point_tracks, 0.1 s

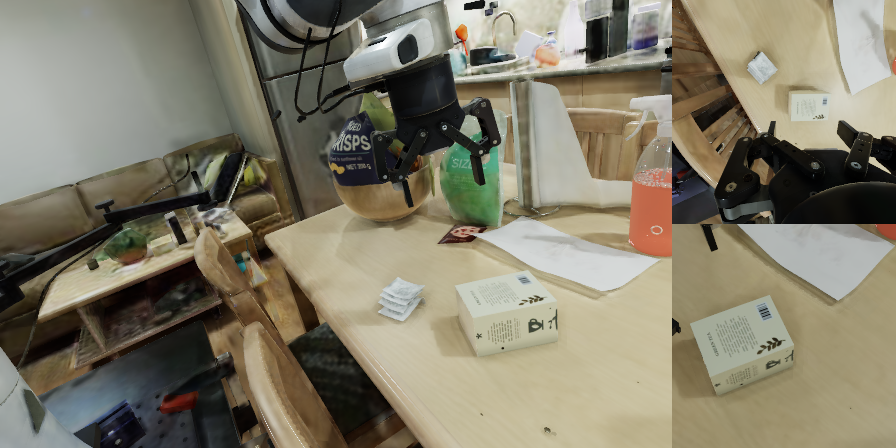R 141 -38 502, 32 87 38, 95 -30 -9, 88. Camera 416, -23 -89 -39
0: (423.3, 103.4, 0.456)
1: (404.4, 207.8, 0.507)
2: (485.9, 181.9, 0.497)

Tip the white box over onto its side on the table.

done
